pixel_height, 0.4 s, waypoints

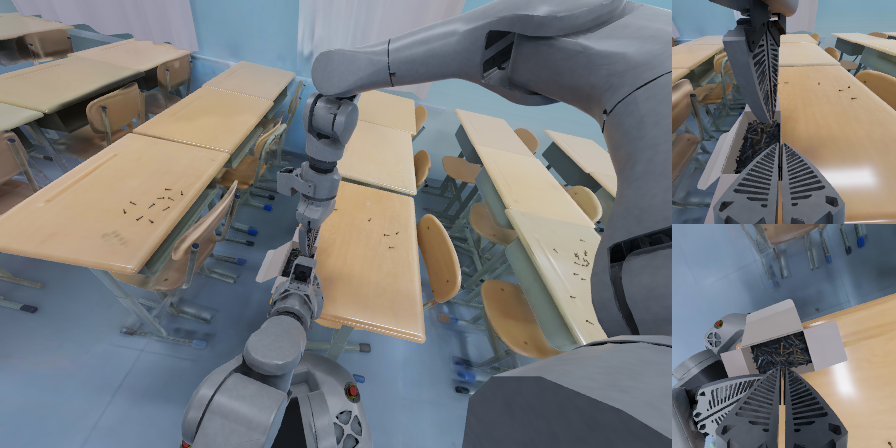R 11 519 391, -3 99 -14, 46 14 87, 5. L 23 558 344, 14 60 79, 98 0 -18, 2. Base. Head -18 48. Camera 613, 12 72 69, 99 -17 0

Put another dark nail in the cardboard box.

R297259063497488501515 L309274055500500500498
